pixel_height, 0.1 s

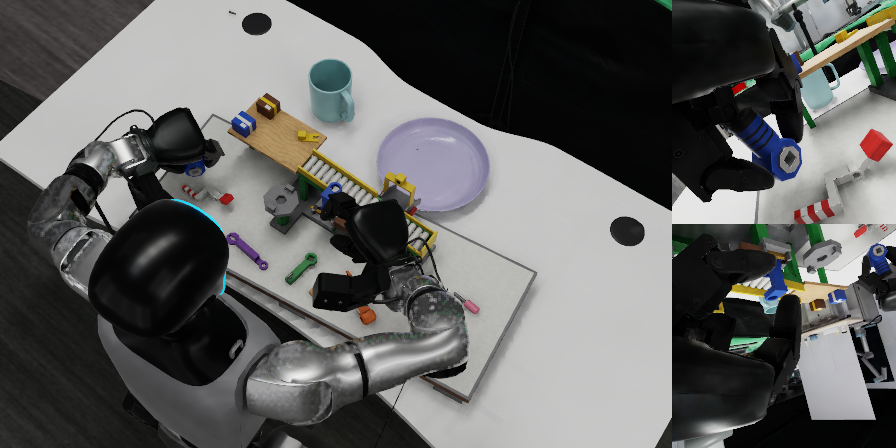R -4 1203 694, -59 69 43, -34 -69 64, 25, tips -9 68 131, -8 104 129, -48 45 62. L -232 1292 868, 4 93 37, -97 12 -20, 32, tips 5 -68 132, 6 -105 131, -40 -46 63. Camera 1383, 0 86 50, 100 0 0

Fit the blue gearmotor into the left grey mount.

R332228181500500500498t500499500i500501500 L190150128504495476468t500500500
